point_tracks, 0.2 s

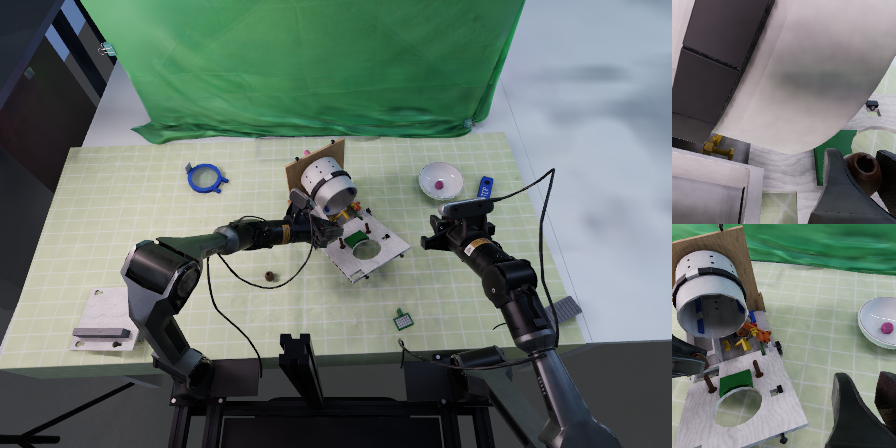R 212 -8 785, -25 -43 87, 97 -19 18, 19. L -2 12 944, 85 -3 52, 48 43 -76, 23. Camera 934, 0 -49 -87
0: (473.1, 248.4, 0.680)
1: (431.6, 221.7, 0.781)
2: (449.0, 218.1, 0.788)
10: (290.5, 230.6, 0.881)
11: (339.6, 232.9, 0.927)
12: (331.2, 225.1, 0.960)

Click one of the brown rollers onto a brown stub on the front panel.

0: (473.1, 248.4, 0.680)
1: (431.8, 221.6, 0.781)
2: (448.7, 218.2, 0.788)
10: (291.1, 231.7, 0.882)
11: (339.1, 233.1, 0.932)
12: (332.9, 227.3, 0.956)
